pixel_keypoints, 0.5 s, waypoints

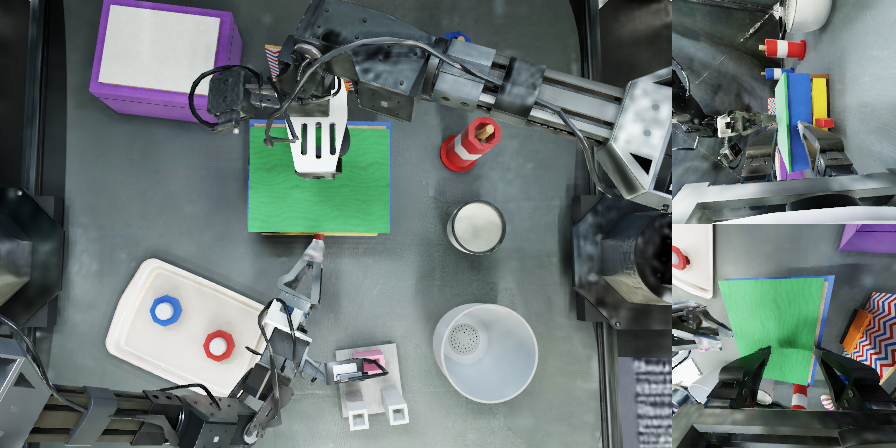R -20 -100 597, -4 28 96, 0 -96 28, 62. L -25 34 599, 42 -87 27, -3 29 96, 31. Camera 700, 3 -8 -100

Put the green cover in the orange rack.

R481333496483446498484359497 L439659507480538502480525509
